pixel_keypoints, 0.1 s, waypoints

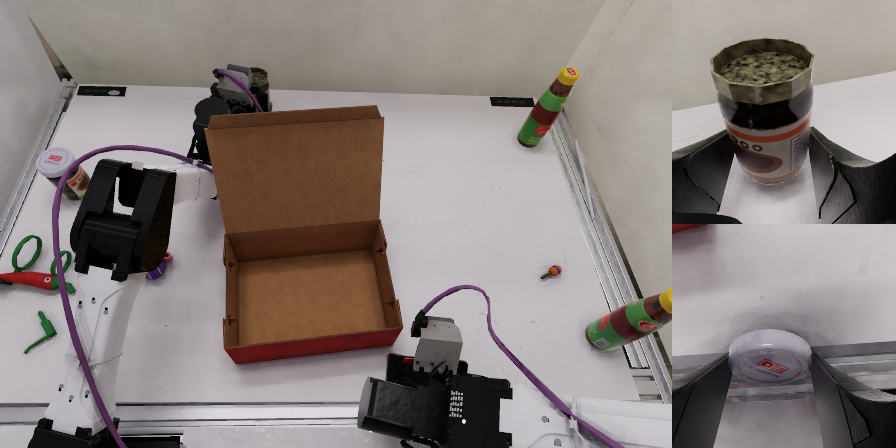R 119 279 643, -2 8 100, 99 11 1, 62. L -175 -266 898, 24 -83 51, 97 23 -9, 60. Camera 702, 4 -51 -86

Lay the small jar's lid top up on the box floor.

R605831420569773436597778435 L401383509428325511413320507
